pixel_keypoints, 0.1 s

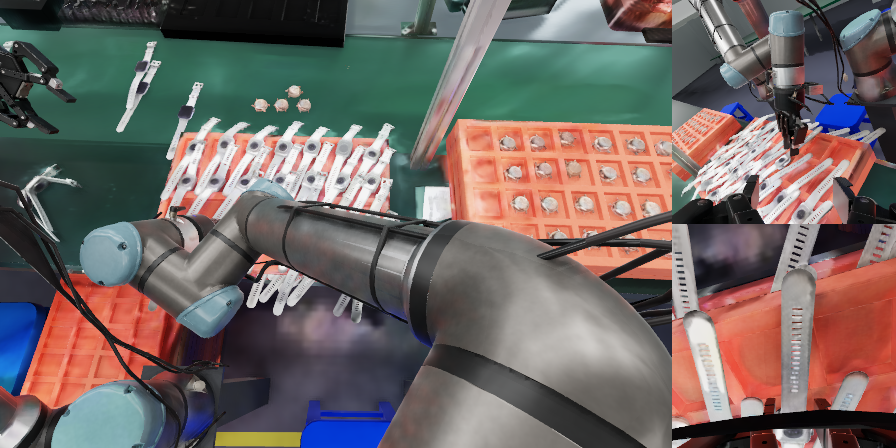R -221 6 723, 18 -11 98, -95 -30 14, 34. L -483 -191 602, 77 60 23, -64 72 25, 64. Camera 737, -1 -39 -92

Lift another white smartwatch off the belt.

R360512478404505482383496481 L158265500214367501237306499
